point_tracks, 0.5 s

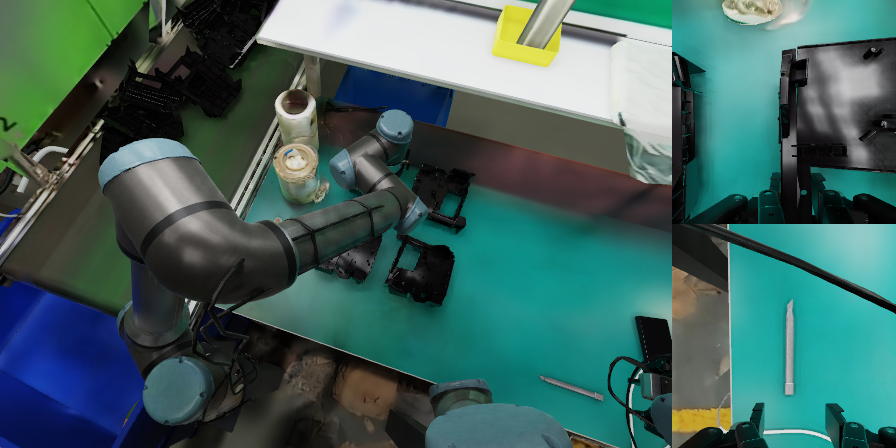R 612 353 673, 7 42 90, 31 -87 38, 54. L 125 -82 968, 1 39 92, 42 -84 35, 28. Camera 915, 0 -39 -92
0: (689.2, 401.4, 0.564)
1: (637.3, 417.5, 0.659)
2: (636.1, 378.7, 0.687)
10: (383.8, 174.1, 0.858)
11: (381.7, 189.3, 0.977)
12: (375.6, 202.6, 0.960)

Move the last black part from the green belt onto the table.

0: (689.4, 401.4, 0.564)
1: (637.4, 417.5, 0.659)
2: (636.2, 378.7, 0.687)
10: (382.8, 178.5, 0.878)
11: (382.2, 189.2, 1.002)
12: (372.5, 210.2, 0.974)
